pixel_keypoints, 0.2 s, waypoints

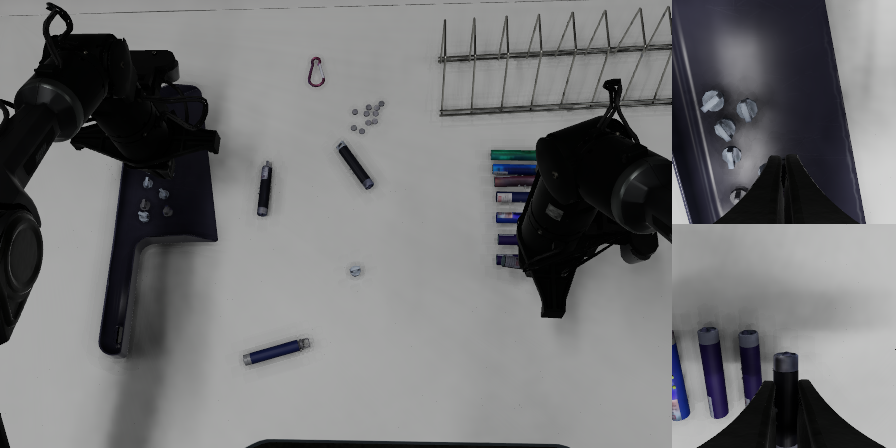R 217 42 857, 6 42 90, -8 90 -42, 11. L -202 -68 950, 11 35 93, 99 4 -13, 2. Camera 863, -8 -41 -91

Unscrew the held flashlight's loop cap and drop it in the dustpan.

R725501530706542528708599522 L297349514336418514322417513
